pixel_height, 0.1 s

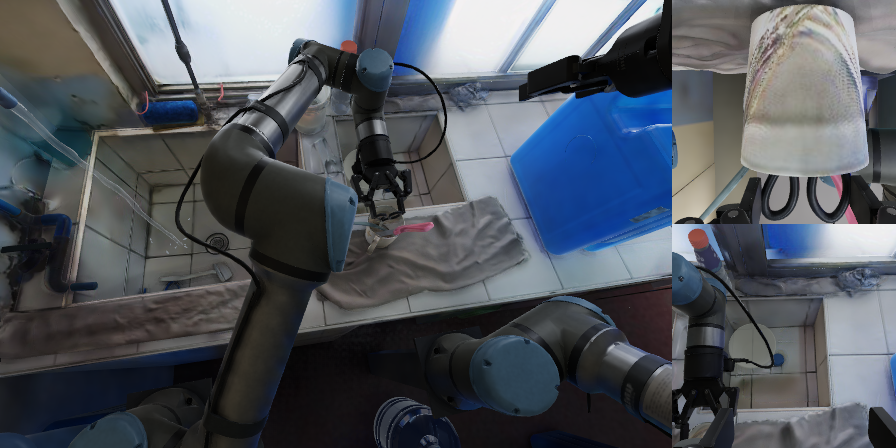R 333 312 351, -8 86 51, 99 1 14, 87. L 164 618 295, 17 16 -97, 98 2 18, 62. Camera 740, 7 92 39, 100 -8 0

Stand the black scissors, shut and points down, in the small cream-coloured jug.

L388213123500500500492
